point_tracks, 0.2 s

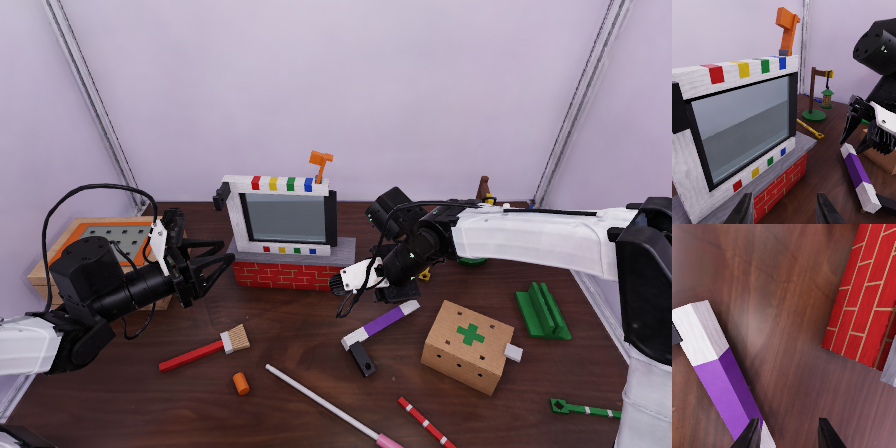R 75 123 725, -31 49 81, -24 -87 43, 36. L -190 48 637, 80 -37 47, 60 50 -62, 38. Camera 663, -1 -77 -64
0: (404.6, 263.3, 0.627)
1: (380.0, 303.5, 0.713)
2: (371.4, 275.4, 0.737)
10: (147.1, 285.4, 0.581)
11: (229.1, 263.1, 0.619)
12: (214.6, 243.7, 0.655)

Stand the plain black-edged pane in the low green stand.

0: (411.8, 246.3, 0.631)
1: (368.6, 288.3, 0.698)
2: (362.6, 259.4, 0.724)
10: (147.1, 285.4, 0.581)
11: (229.2, 263.2, 0.619)
12: (214.5, 243.5, 0.656)
